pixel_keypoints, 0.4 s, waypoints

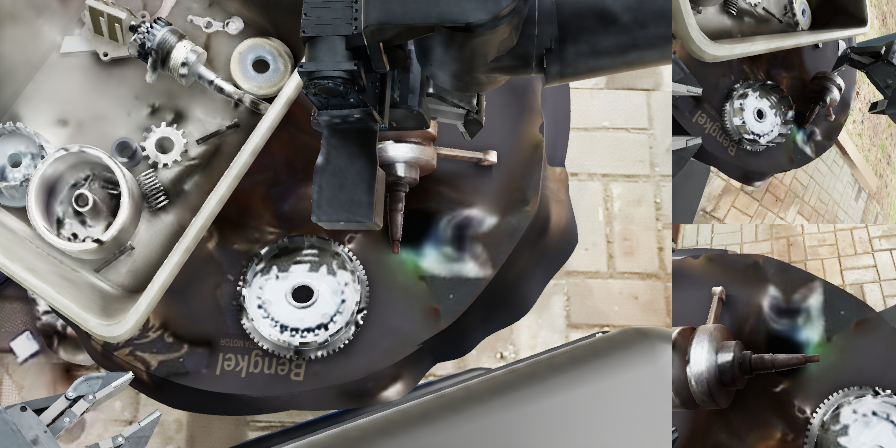R 69 -85 740, 33 24 91, -94 -3 35, 107. L -168 148 648, 60 -33 73, 62 77 -17, 32. Camera 797, 0 -21 -98

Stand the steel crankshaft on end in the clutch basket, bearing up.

R522290503635353499504371503 L158881500314817499274732501
